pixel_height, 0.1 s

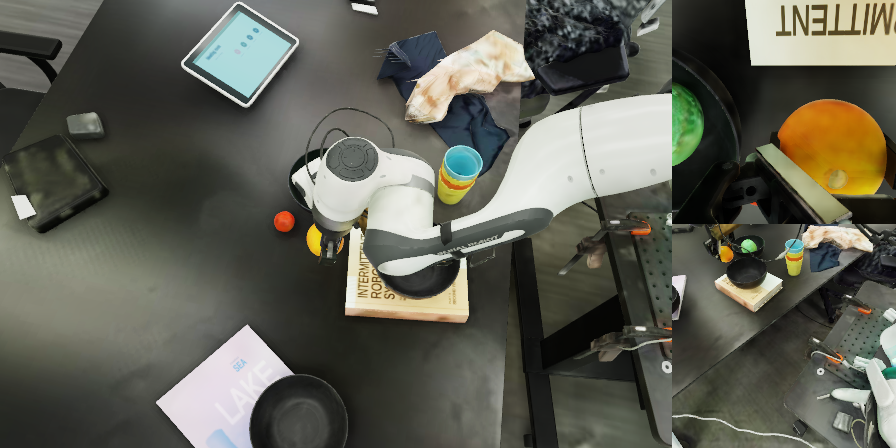R -18 893 404, -13 99 9, -9 8 -99, 69. Camera 976, 0 90 44, 100 0 0

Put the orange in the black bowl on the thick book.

R360236139497497497460
